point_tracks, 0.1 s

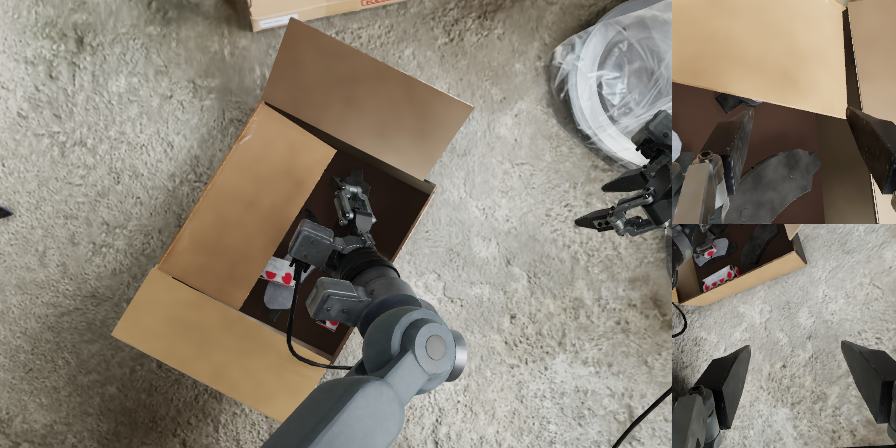R 289 -22 1124, -54 14 83, 61 -61 50, 62. L -22 -38 1292, -34 -59 73, 41 -79 -45, 61. Camera 1331, 0 -19 -98
0: (685.6, 186.0, 1.024)
1: (578.1, 227.2, 1.103)
2: (613.2, 182.7, 1.144)
10: (351.8, 251.2, 1.204)
11: (331.7, 168.2, 1.274)
12: (306.3, 219.2, 1.310)

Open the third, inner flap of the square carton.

0: (685.6, 185.8, 1.024)
1: (578.4, 226.9, 1.103)
2: (612.9, 183.0, 1.144)
10: (344.7, 247.8, 1.208)
11: (324.9, 165.6, 1.279)
12: (299.8, 216.3, 1.314)
